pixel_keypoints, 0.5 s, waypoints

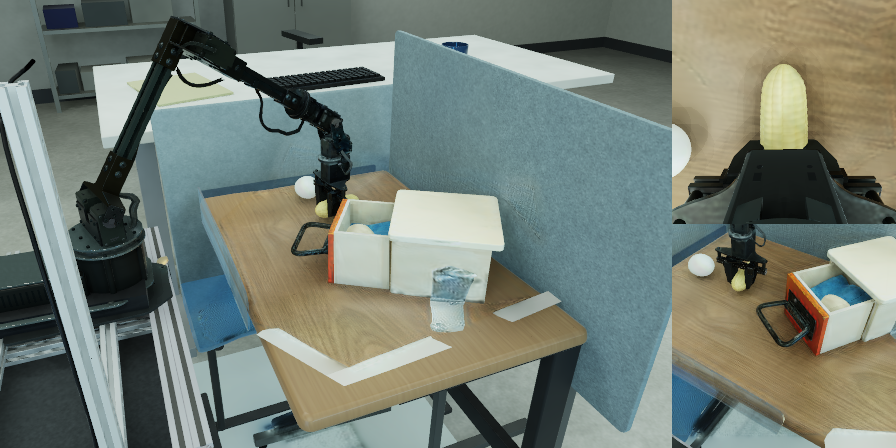R -12 -31 1010, -1 88 47, 54 40 -74, 28. Camera 471, 0 -88 -47

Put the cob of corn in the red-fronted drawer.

R510320375498411399493427403
